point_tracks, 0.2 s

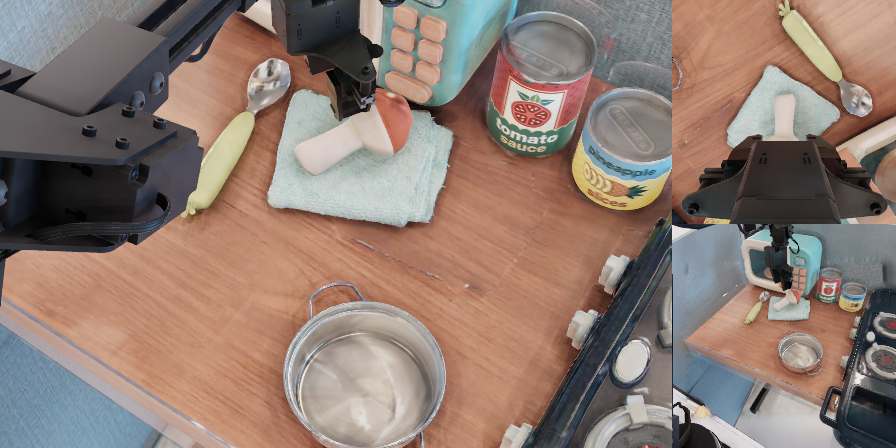R -1 -94 673, -1 54 84, -40 -77 49, 38. Camera 610, 0 -54 -84
0: (336.7, -65.1, 0.571)
1: (353.5, 110.3, 0.658)
2: (317.6, 47.4, 0.687)

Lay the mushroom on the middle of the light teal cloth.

0: (333.4, -65.7, 0.568)
1: (353.3, 108.4, 0.657)
2: (317.3, 44.7, 0.684)
